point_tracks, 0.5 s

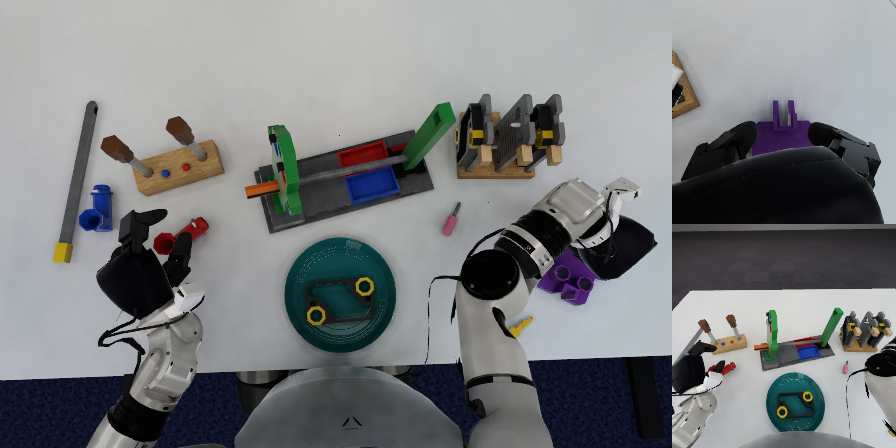R 411 0 652, 31 -28 91, 87 47 -15, 49, tips -14 52 126, -16 111 124, -48 41 56. L -231 4 587, 18 -69 70, -47 -69 -55, 33, tips 9 56 124, 10 97 131, 47 35 55. Camera 692, 1 -20 -98
0: (626.3, 250.0, 0.543)
1: (580.2, 213.5, 0.657)
2: (623.0, 234.1, 0.647)
3: (-0.014, 0.052, 0.126)
4: (-0.016, 0.111, 0.124)
5: (-0.048, 0.041, 0.056)
10: (125.2, 296.6, 0.502)
11: (157.4, 213.6, 0.572)
12: (183.6, 239.7, 0.602)
13: (0.009, 0.056, 0.124)
14: (0.010, 0.097, 0.131)
15: (0.047, 0.035, 0.055)

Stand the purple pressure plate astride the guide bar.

0: (626.4, 250.4, 0.543)
1: (581.0, 214.2, 0.657)
2: (622.2, 234.1, 0.647)
10: (68.5, 311.9, 0.496)
11: (95.3, 232.7, 0.578)
12: (136.7, 255.6, 0.601)
